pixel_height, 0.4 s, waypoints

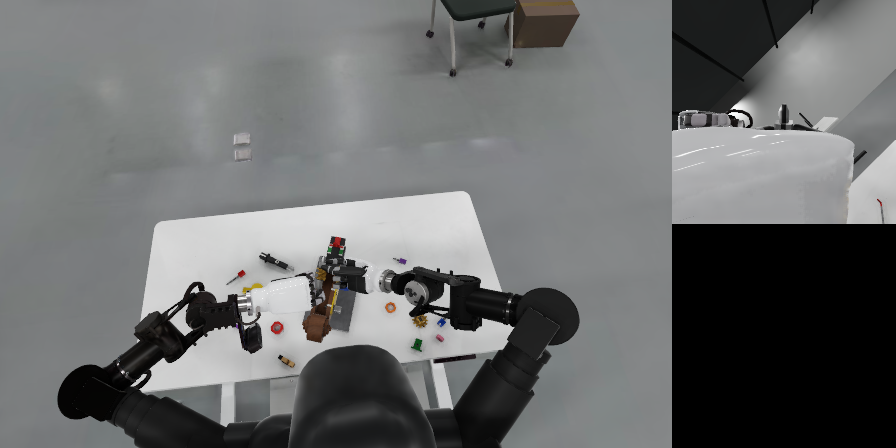R -52 857 375, -94 -31 17, -10 69 71, 15, tips -56 135 183, -64 171 194, -55 135 143, -77 133 138, -98 136 136. L -71 867 318, 39 71 58, 90 -18 -39, 24, tips 24 136 191, 30 178 202, 30 137 150, 52 135 148, 72 138 148. Camera 1229, -2 87 50, 100 2 0

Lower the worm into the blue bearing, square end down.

R322265373500500500485i500500500 L313289365501499501505t500500500i500499500
